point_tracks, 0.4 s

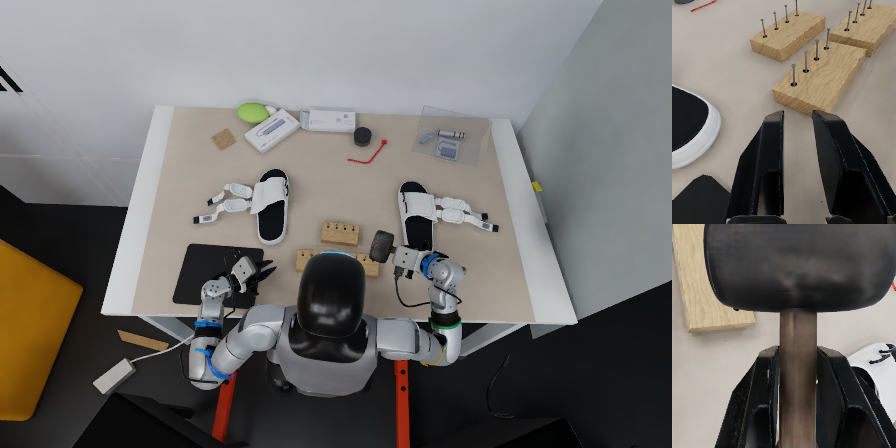R 172 76 1003, -51 -22 83, 30 -95 -7, 20. L -179 115 1024, 77 -35 53, 55 79 -29, 16. Camera 1037, 2 -48 -88
0: (432.2, 266.1, 0.903)
1: (397.6, 259.1, 1.004)
2: (402.1, 245.2, 1.001)
10: (230.9, 284.7, 0.960)
11: (274.3, 271.2, 1.019)
12: (267.8, 260.5, 1.029)

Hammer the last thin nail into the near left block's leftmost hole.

0: (454.7, 274.4, 0.927)
1: (421.9, 275.0, 1.031)
2: (424.7, 268.7, 1.037)
10: (230.8, 284.6, 0.960)
11: (274.3, 271.1, 1.019)
12: (267.8, 260.4, 1.029)
